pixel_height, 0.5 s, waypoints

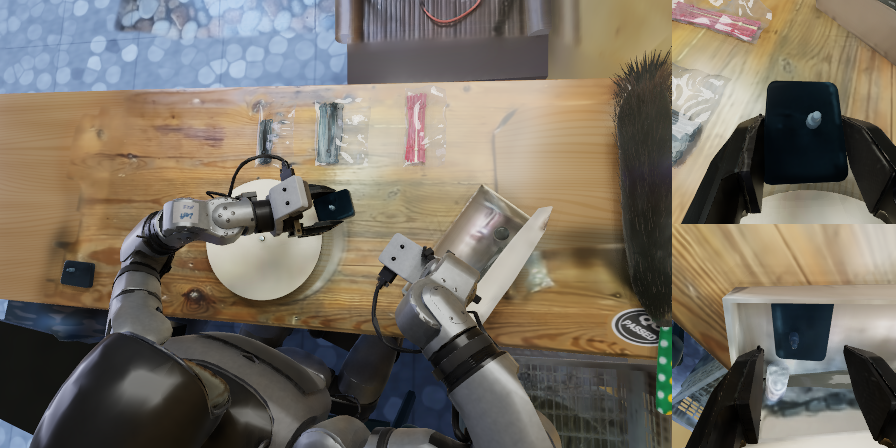R 35 660 -8, 0 100 -1, 58 1 81, 52. L -128 651 114, 82 54 18, 26 -7 -96, 47. Camera 708, -18 97 13, 98 19 0

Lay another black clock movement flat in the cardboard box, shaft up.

R440284069500499500499 L349221045503516507483
